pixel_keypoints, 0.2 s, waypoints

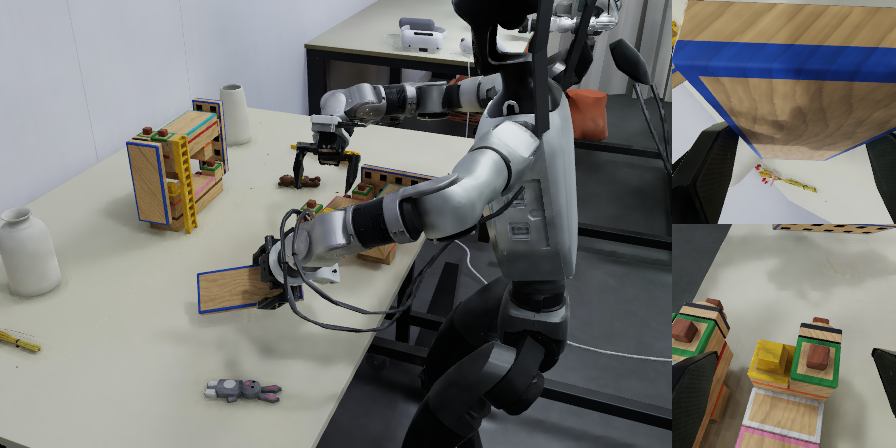R -23 -66 1153, -16 86 -48, -98 -9 17, 80. L -114 91 993, -53 35 77, 13 93 -34, 64. Camera 638, 0 -87 -49

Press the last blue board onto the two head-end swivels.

R497363500516446499458441499 L496584570472558598472522556
